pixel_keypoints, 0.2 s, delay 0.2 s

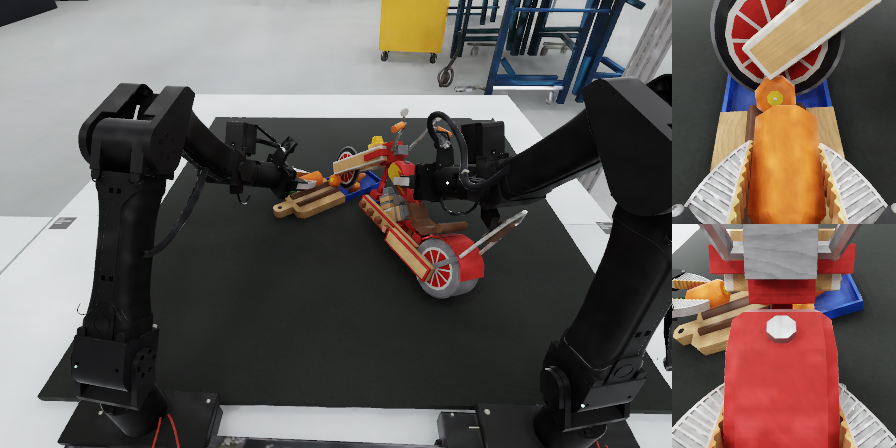R 149 -88 745, -54 -13 83, 84 -6 54, 42. L -72 -107 870, 77 1 64, 52 58 -63, 32. Camera 566, -1 -75 -66

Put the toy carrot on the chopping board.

R615453508564456518570456489 L424429501469442516465436492
